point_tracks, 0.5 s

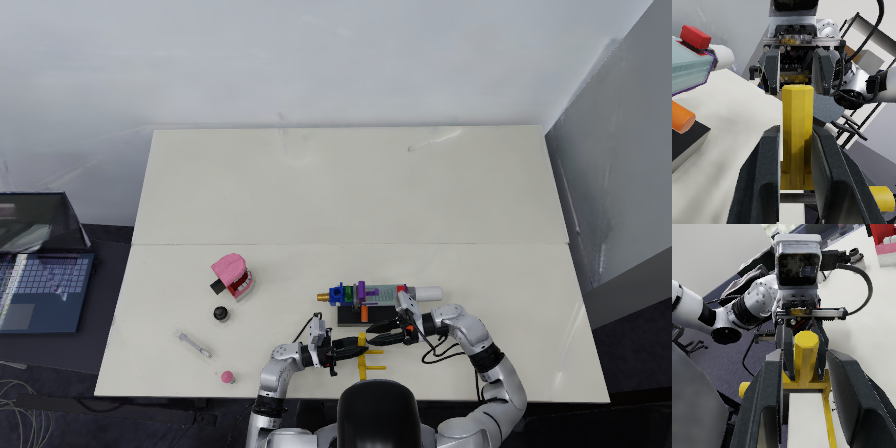R 77 237 983, -97 22 8, -5 -52 85, 25. L 57 262 1000, 98 -20 -8, 4 52 -85, 15. Camera 1138, -1 -45 -89
0: (428.1, 324.3, 0.973)
1: (373.5, 343.8, 0.964)
2: (371.0, 328.4, 1.002)
10: (308.3, 355.6, 1.009)
11: (363.1, 351.9, 0.985)
12: (361.7, 339.6, 1.015)

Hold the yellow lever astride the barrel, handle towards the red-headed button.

0: (436.2, 322.8, 0.973)
1: (381.3, 342.0, 0.964)
2: (378.8, 326.3, 1.003)
10: (308.3, 355.6, 1.009)
11: (362.8, 349.1, 0.991)
12: (362.0, 342.2, 1.008)
